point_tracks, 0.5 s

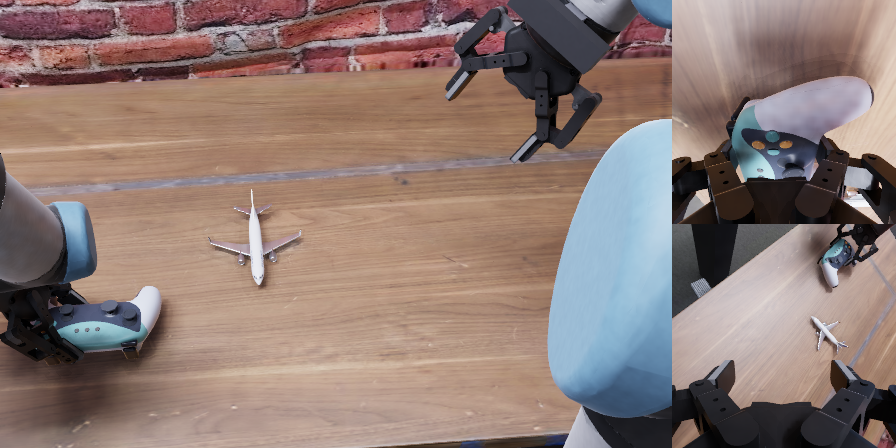R 153 -102 856, -50 63 60, -69 -71 16, 85. L -315 127 1010, 49 59 64, -10 -70 71, 64. Camera 845, 0 -71 -70
0: (564.1, 34.6, 0.784)
1: (522.9, 159.6, 0.847)
2: (449.3, 89.1, 0.864)
10: (-0.4, 274.6, 0.933)
11: (78.8, 302.6, 1.039)
12: (70.1, 357.3, 0.980)

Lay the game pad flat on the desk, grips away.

0: (526.7, 32.0, 0.821)
1: (501.4, 153.3, 0.885)
2: (423.1, 94.1, 0.899)
10: (-1.4, 276.0, 0.933)
11: (75.9, 316.3, 1.025)
12: (71.4, 344.8, 0.994)
